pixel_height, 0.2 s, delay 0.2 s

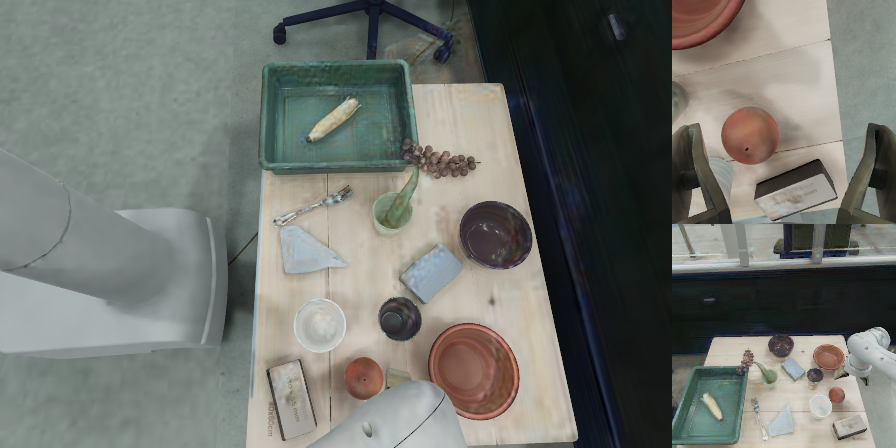R 83 639 -100, 0 100 0, -20 0 -98, 119. Camera 749, 0 95 33, 100 0 0

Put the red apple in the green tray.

R381410113501533499499
